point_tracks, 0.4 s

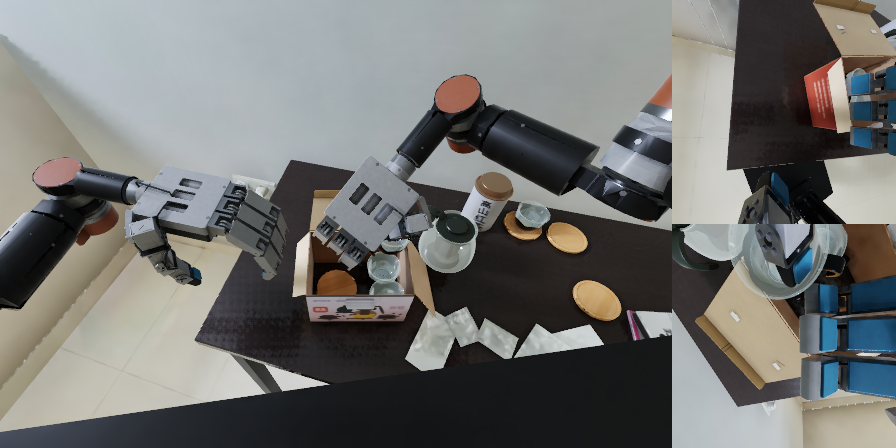R 66 29 626, 7 7 100, 95 -30 -5, 0, tips -99 -73 130, -82 -84 114, -50 -87 91, -26 -104 89. L -203 75 565, 1 63 78, 94 -27 21, 97, tips -102 49 143, -130 164 143, -102 180 142, -69 190 140. Base. Head -8 52. Camera 682, 0 -61 -79
0: (372.7, 237.3, 0.507)
1: (365.0, 240.4, 0.626)
2: (374.8, 237.4, 0.626)
3: (-0.099, -0.073, 0.130)
4: (-0.082, -0.084, 0.114)
5: (-0.050, -0.087, 0.091)
6: (-0.026, -0.104, 0.089)
10: (197.8, 224.1, 0.472)
11: (254.1, 257.2, 0.577)
12: (186.9, 276.7, 0.553)
13: (-0.102, 0.049, 0.143)
14: (-0.130, 0.164, 0.143)
15: (-0.102, 0.180, 0.142)
16: (-0.069, 0.190, 0.140)
base: (0.000, 0.000, 0.000)
head: (-0.139, 0.906)

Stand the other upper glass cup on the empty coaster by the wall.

0: (380.1, 221.4, 0.486)
1: (374.4, 230.3, 0.605)
2: (384.8, 227.8, 0.603)
3: (-0.098, -0.073, 0.130)
6: (-0.027, -0.104, 0.089)
10: (197.8, 224.2, 0.471)
11: (254.8, 256.9, 0.577)
12: (186.0, 276.9, 0.553)
13: (-0.102, 0.049, 0.144)
15: (-0.101, 0.180, 0.142)
16: (-0.069, 0.189, 0.140)
head: (-0.137, 0.904)
